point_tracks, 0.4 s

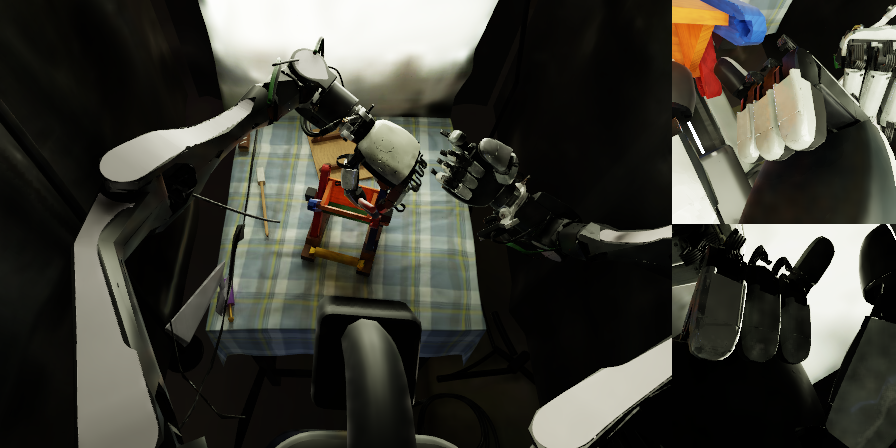R 198 -120 627, -9 -72 -69, 76 39 -51, 22, tips 45 96 66, 46 48 72, 24 75 6, 38 73 -9, 50 73 -26. L 62 -31 745, -20 93 32, 96 25 -13, 17, tips 39 -94 71, 39 -50 72, 23 -73 11, 38 -73 -4, 48 -73 -18. Camera 755, 1 -50 -86
0: (463.1, 203.8, 0.709)
1: (459.1, 137.5, 0.638)
2: (485.7, 145.9, 0.616)
3: (0.045, 0.096, 0.066)
4: (0.046, 0.048, 0.072)
5: (0.024, 0.075, 0.006)
6: (0.038, 0.073, -0.009)
7: (0.050, 0.073, -0.026)
10: (387.8, 137.1, 0.706)
11: (382.1, 208.5, 0.742)
12: (361.2, 203.2, 0.747)
13: (0.039, -0.094, 0.071)
14: (0.039, -0.050, 0.072)
15: (0.023, -0.073, 0.011)
16: (0.038, -0.073, -0.004)
17: (0.048, -0.073, -0.018)

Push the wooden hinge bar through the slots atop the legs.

0: (463.0, 203.6, 0.709)
1: (459.7, 137.6, 0.637)
2: (485.0, 145.6, 0.617)
3: (0.045, 0.096, 0.067)
4: (0.046, 0.047, 0.072)
10: (378.6, 121.9, 0.677)
11: (382.6, 197.0, 0.718)
12: (350.5, 190.3, 0.728)
13: (0.038, -0.098, 0.072)
14: (0.039, -0.045, 0.074)
